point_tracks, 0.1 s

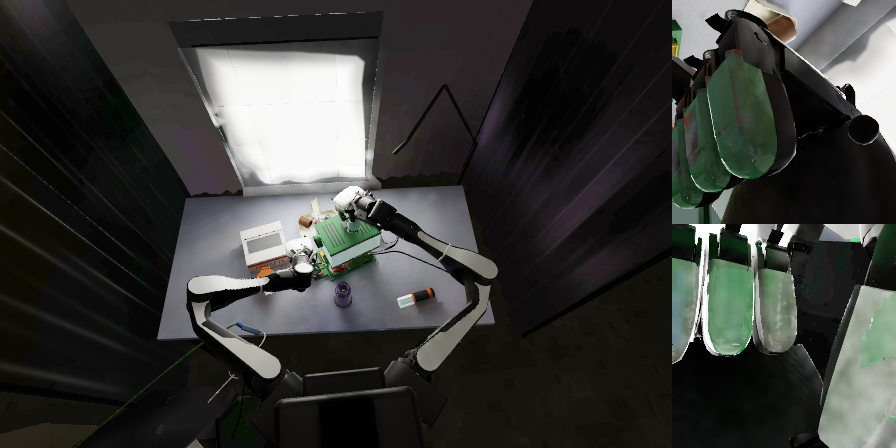R 39 2 1195, -52 70 48, 45 71 -55, 21, tips 47 95 69, 48 48 71, 23 73 8, 36 71 -7, 49 71 -22. L -85 149 1299, 55 34 76, -37 -72 59, 43, tips 26 -107 77, 27 -37 80, 18 -73 13, 35 -70 1, 50 -70 -13. Camera 1280, -2 -51 -86
0: (367.9, 197.9, 1.137)
1: (344.8, 220.1, 1.206)
2: (350.5, 228.9, 1.184)
3: (0.047, 0.095, 0.069)
4: (0.048, 0.048, 0.071)
5: (0.023, 0.073, 0.008)
6: (0.036, 0.071, -0.007)
7: (0.049, 0.071, -0.022)
10: (291.0, 256.2, 1.208)
11: (309.7, 258.4, 1.317)
12: (315.4, 272.0, 1.280)
13: (0.026, -0.107, 0.077)
14: (0.027, -0.037, 0.080)
15: (0.018, -0.073, 0.013)
16: (0.035, -0.070, 0.001)
17: (0.050, -0.070, -0.013)

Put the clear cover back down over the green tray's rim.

0: (367.4, 198.4, 1.143)
1: (345.4, 222.3, 1.206)
2: (348.1, 226.5, 1.195)
10: (291.0, 256.1, 1.208)
11: (309.5, 257.8, 1.319)
12: (315.6, 272.5, 1.279)
14: (0.027, -0.038, 0.080)
